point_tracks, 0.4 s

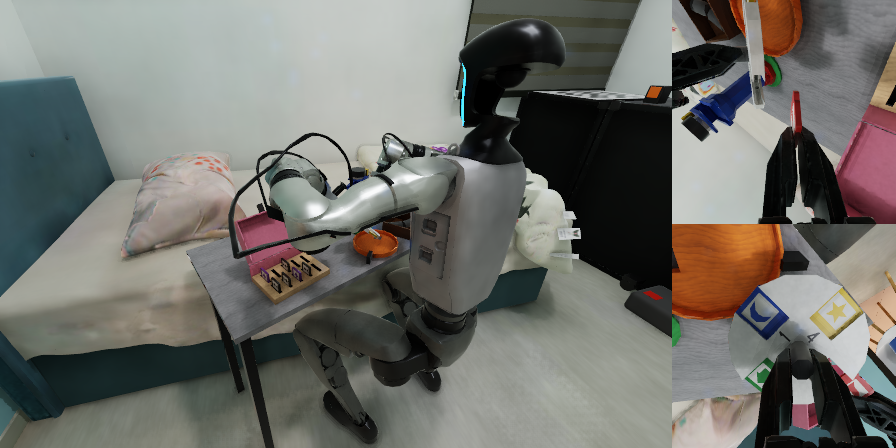R 79 -21 761, -40 91 13, -11 9 -99, 15. L -13 -26 697, 29 35 89, -70 71 -5, 4. Camera 563, 0 -87 -49
0: (385.6, 173.0, 0.746)
1: (366.4, 215.5, 0.778)
2: (366.3, 216.3, 0.744)
10: (312.6, 190.8, 0.590)
11: (327.2, 216.7, 0.697)
12: (334.2, 209.7, 0.698)

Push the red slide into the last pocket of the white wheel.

0: (385.5, 173.0, 0.746)
1: (366.3, 215.7, 0.771)
2: (366.3, 216.1, 0.751)
10: (309.9, 189.4, 0.588)
11: (332.5, 208.2, 0.696)
12: (337.6, 201.6, 0.693)
